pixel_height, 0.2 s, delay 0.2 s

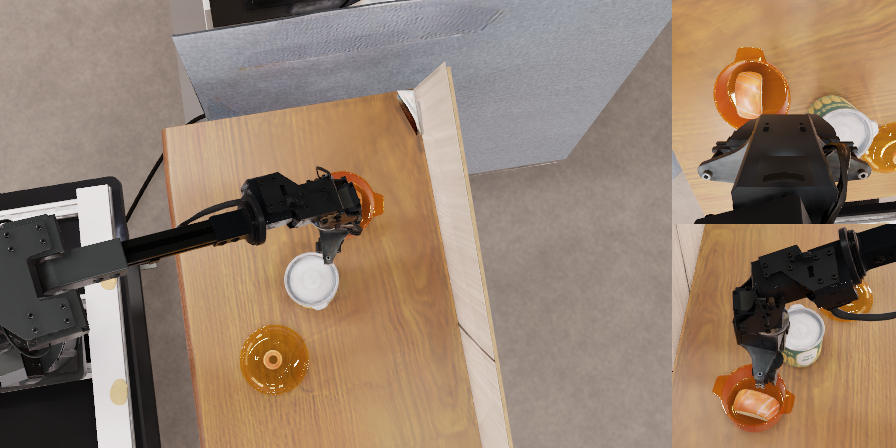R -9 835 143, 2 100 1, 0 1 -100, 37. Camera 915, 0 99 17, 100 0 0

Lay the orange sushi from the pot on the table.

R339203073500502500501
